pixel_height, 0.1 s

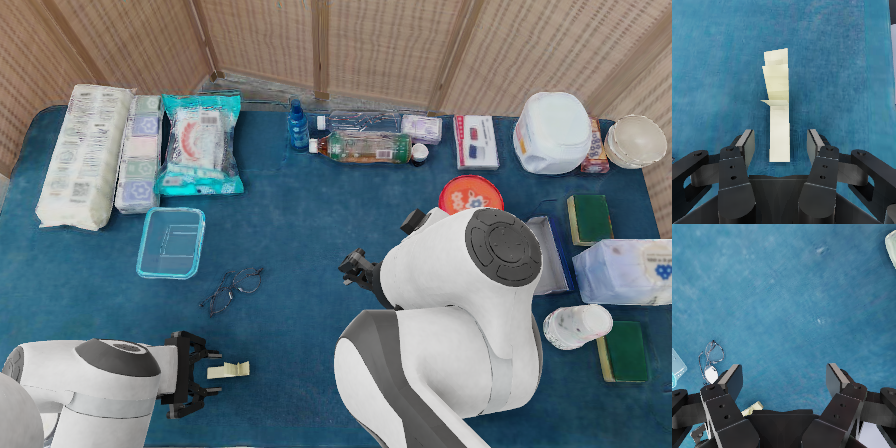R 64 646 135, -24 97 8, 79 24 -57, 74. L -209 817 29, 48 88 4, 8 1 -100, 47. Camera 844, 2 93 36, 100 -2 0

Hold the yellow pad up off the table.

R372295199500500500501 L213372024500500500500
